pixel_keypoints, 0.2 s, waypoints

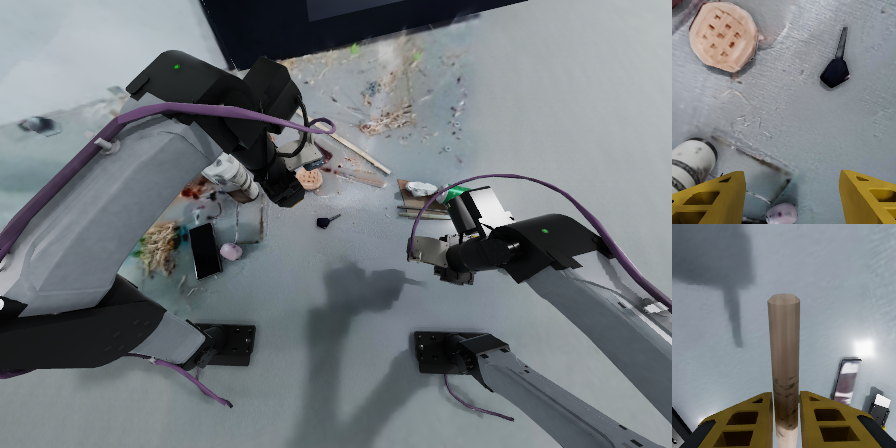R 252 96 461, 3 31 95, 25 -92 29, 11. L -110 -83 425, 9 19 98, 57 79 -20, 49. Camera 571, -2 -28 -96

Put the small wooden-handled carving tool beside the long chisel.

R657557494618572499619557494 L443420585466478558453439563
